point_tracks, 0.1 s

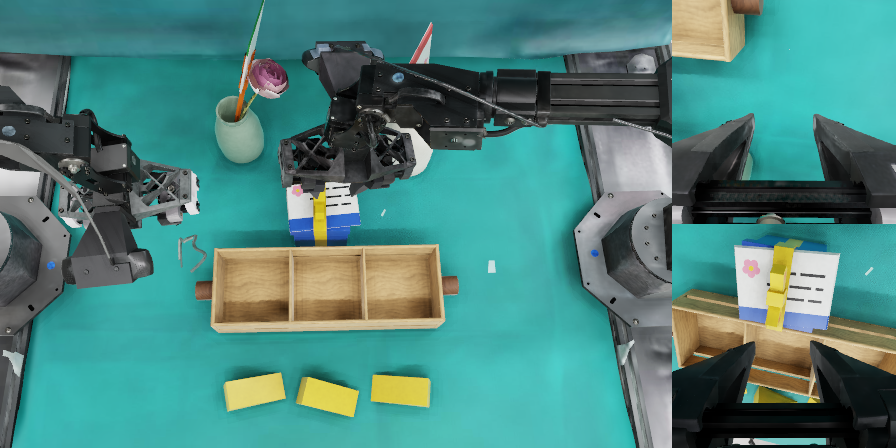R -1 -44 710, -18 35 92, 97 -8 22, 41. L -232 -5 722, 5 34 94, -99 11 2, 42. Camera 827, 2 -33 -94
0: (355.3, 143.0, 0.600)
1: (311.7, 190.7, 0.703)
2: (358.6, 187.3, 0.717)
10: (116.2, 182.0, 0.609)
11: (131.6, 223.0, 0.722)
12: (179.4, 217.9, 0.721)

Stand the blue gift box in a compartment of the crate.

0: (319.1, 141.6, 0.618)
1: (295.6, 185.8, 0.730)
2: (343.3, 184.9, 0.732)
10: (124.4, 175.9, 0.602)
11: (131.4, 214.9, 0.715)
12: (180.4, 214.4, 0.716)
